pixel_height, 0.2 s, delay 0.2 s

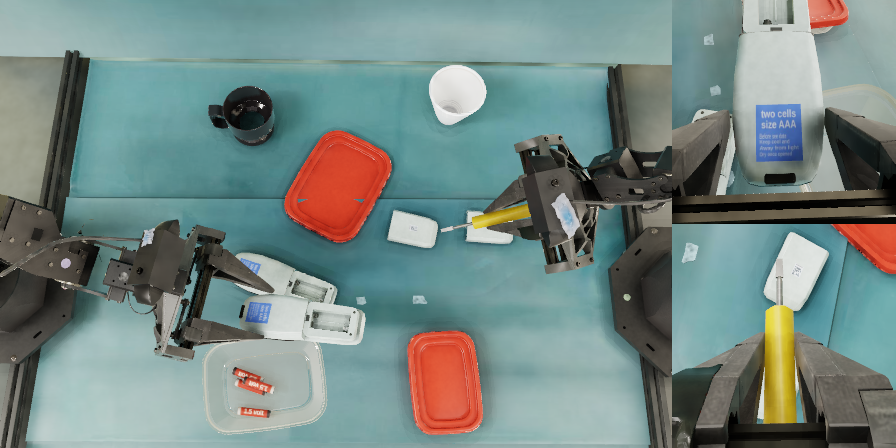R 195 703 220, -60 80 4, -22 -21 95, 16. L -92 717 105, 89 40 -19, -17 -9 -98, 53. Camera 835, 0 96 29, 100 0 0

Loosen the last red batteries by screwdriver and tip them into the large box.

R496230116489521510484 L315291108502507509460
